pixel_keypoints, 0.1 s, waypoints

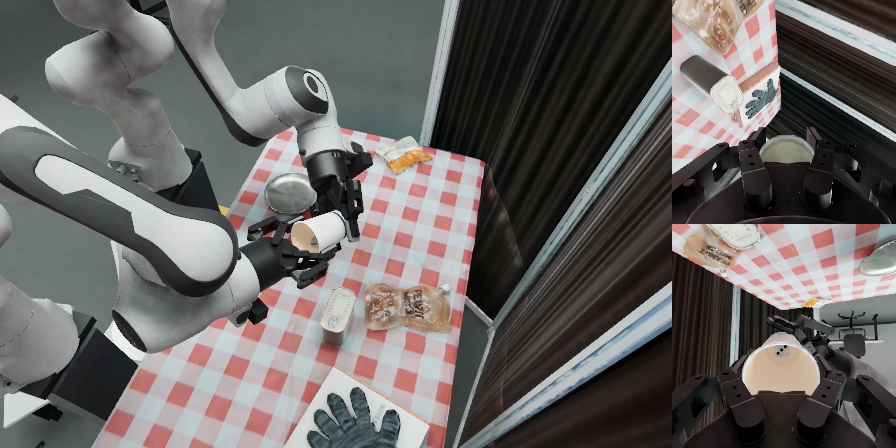R -37 21 768, 67 -35 66, -70 -58 42, 73. L 13 26 803, 22 94 -26, 56 -34 -75, 49. Camera 890, 0 -58 -81

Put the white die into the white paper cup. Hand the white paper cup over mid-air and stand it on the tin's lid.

R426561500497542503463498499 L493430500520511497496530502
